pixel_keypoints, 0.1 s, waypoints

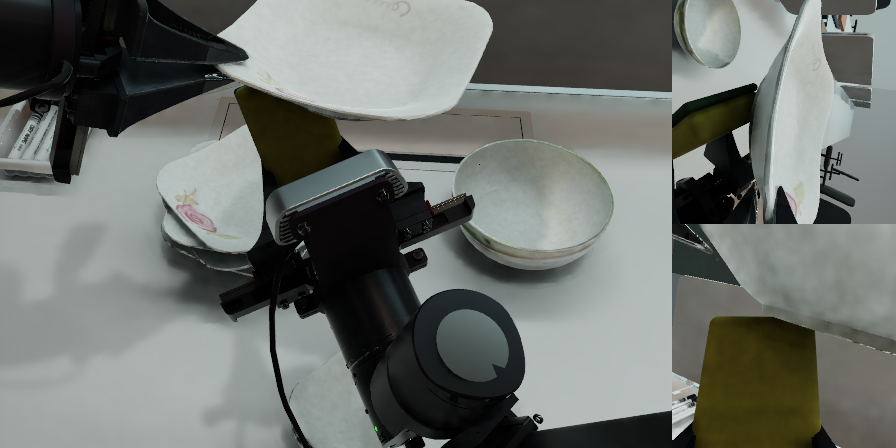R -20 -42 516, -38 -84 40, 92 -38 8, 47. L -67 -94 441, 84 1 53, 36 -75 -56, 9. Camera 609, 0 -68 -74

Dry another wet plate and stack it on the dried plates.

R455623455404385478436372467 L167218502391241509382285497
